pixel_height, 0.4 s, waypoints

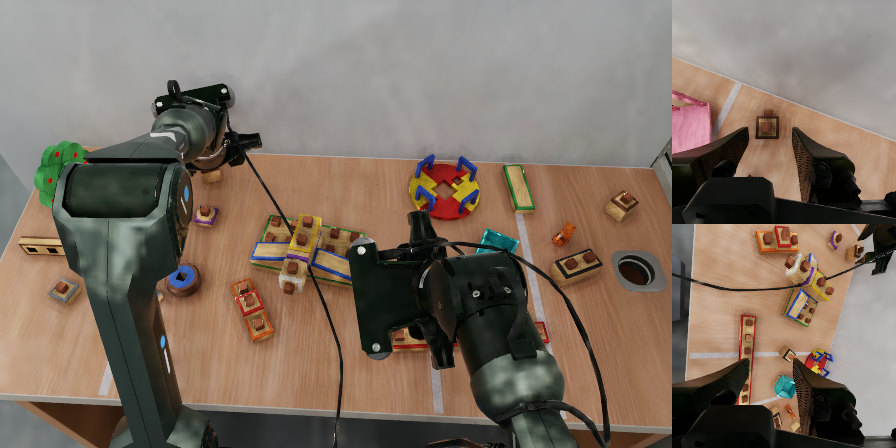R 95 569 310, -7 88 46, -15 -47 87, 52. L -208 663 602, -15 86 49, 95 -1 30, 54. Camera 712, 0 81 58, 100 0 0

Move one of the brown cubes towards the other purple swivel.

R414290143500500500501 L210166029498499502499
